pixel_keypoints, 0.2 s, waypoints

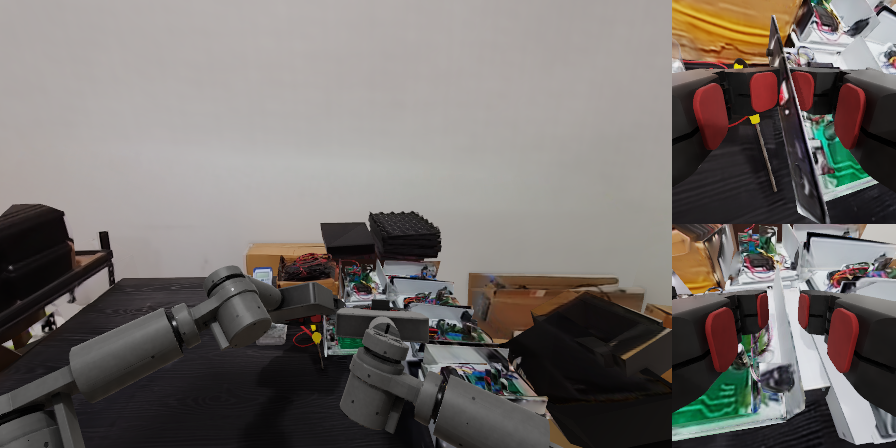R 116 245 877, 11 18 98, 99 4 -12, 47. L -28 258 893, 33 37 87, 94 -20 -28, 2. Base. Camera 586, 3 -96 -28

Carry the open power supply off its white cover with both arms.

R543640500532632500553634501 L474630498493637500488638498 B500500500
